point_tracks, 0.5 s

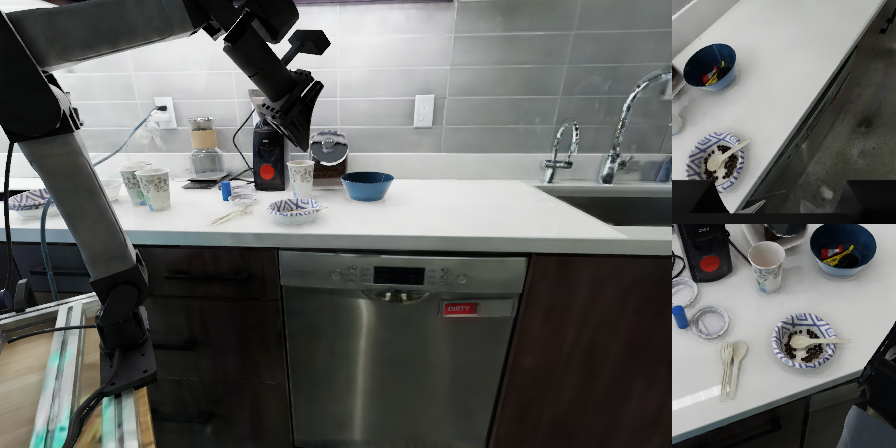R -70 -151 612, 55 48 69, 53 44 -73, 32. Camera 300, -1 -94 -35
0: (252.5, 95.8, 0.530)
1: (292.8, 140.0, 0.631)
2: (305.1, 147.3, 0.593)

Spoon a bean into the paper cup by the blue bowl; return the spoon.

0: (282.0, 151.0, 0.602)
1: (303.4, 171.4, 0.720)
2: (307.3, 190.6, 0.700)
